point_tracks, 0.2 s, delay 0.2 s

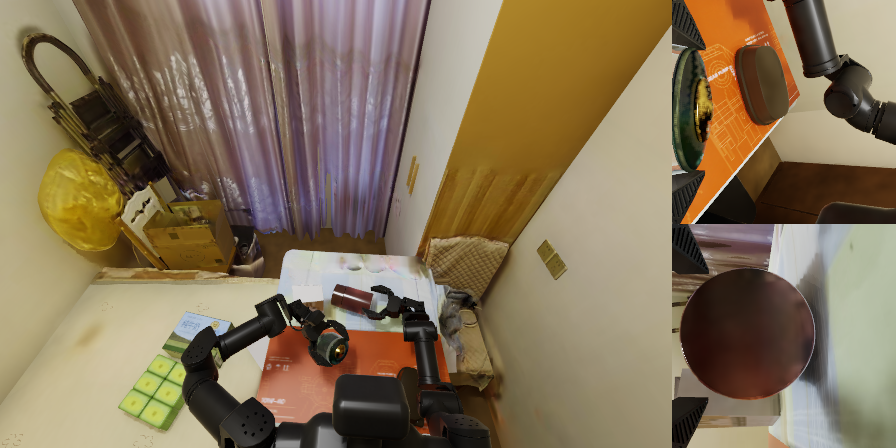R 125 338 1261, -88 -15 45, -43 65 -62, 108. L 23 484 1016, 72 69 6, -58 64 -50, 102. Camera 1237, 0 -70 -72
0: (388.5, 305.2, 1.207)
1: (368.2, 286.6, 1.300)
2: (357.9, 309.5, 1.221)
10: (318.7, 333.2, 1.008)
11: (332.4, 370.0, 0.985)
12: (351.2, 340.7, 1.047)

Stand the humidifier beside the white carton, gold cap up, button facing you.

0: (391.2, 306.6, 1.204)
1: (370.6, 288.2, 1.298)
2: (360.5, 311.1, 1.217)
10: (318.7, 333.2, 1.008)
11: (335.7, 364.8, 0.996)
12: (348.2, 345.4, 1.036)
